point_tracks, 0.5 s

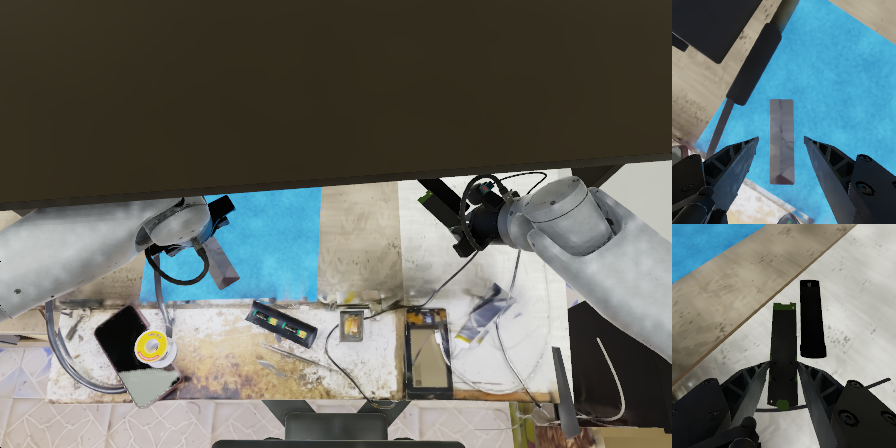R 216 1 861, -32 1 95, 74 -62 26, 31. L -227 26 831, -11 22 97, 83 -51 21, 54. Camera 837, 0 -38 -93
0: (502.8, 224.2, 0.748)
1: (449.1, 233.9, 0.855)
2: (468.5, 215.9, 0.868)
10: (189.3, 223.5, 0.714)
11: (221.3, 228.3, 0.838)
12: (182.5, 250.8, 0.823)

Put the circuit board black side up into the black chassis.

0: (493.3, 195.7, 0.779)
1: (443.2, 206.8, 0.887)
2: (460.4, 191.6, 0.899)
10: (189.2, 223.6, 0.714)
11: (221.5, 228.2, 0.839)
12: (182.1, 251.0, 0.823)
